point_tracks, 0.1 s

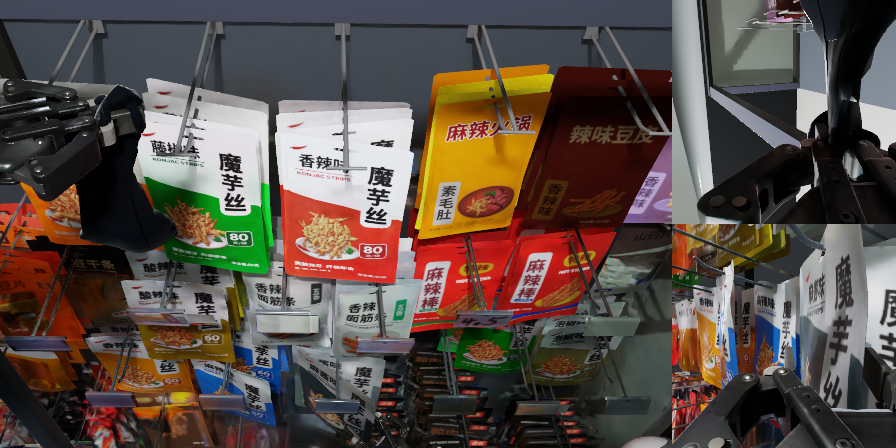R 46 411 1324, -71 -68 20, 67 -54 51, 52. L -174 -89 525, 87 -28 40, -47 -67 57, 10. Camera 1326, 2 -65 -76
0: (399.3, 462.8, 1.301)
1: (346.6, 431.9, 1.306)
2: (368.8, 407.8, 1.343)
10: (-32.8, 149.8, 0.477)
11: (121.9, 106.4, 0.533)
12: (132.2, 127.2, 0.516)

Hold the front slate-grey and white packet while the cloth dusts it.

0: (397.0, 455.9, 1.314)
1: (344.1, 427.9, 1.311)
2: (364.9, 402.7, 1.348)
10: (-32.8, 149.8, 0.477)
11: (123.6, 109.8, 0.530)
12: (130.4, 123.7, 0.519)
